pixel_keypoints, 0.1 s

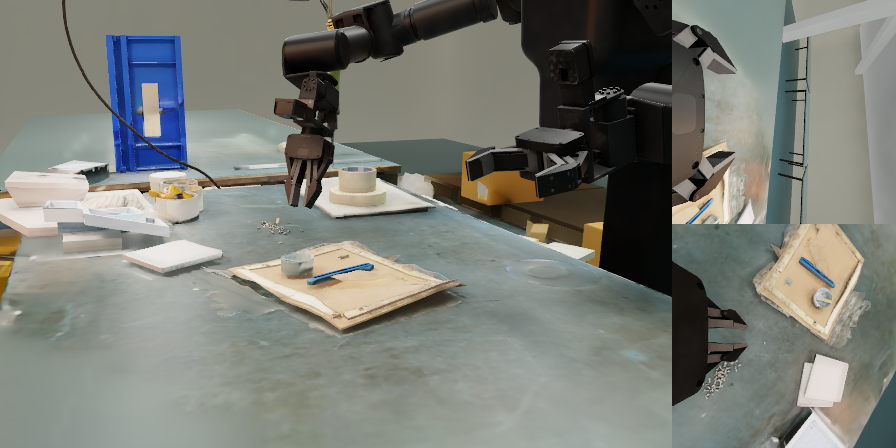R -66 -47 1294, -17 98 -10, -90 -11 42, 23. L 182 -48 791, -83 36 -42, -51 -22 83, 107. Camera 346, 0 -97 -24

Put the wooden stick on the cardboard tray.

R470372531473460526450458524
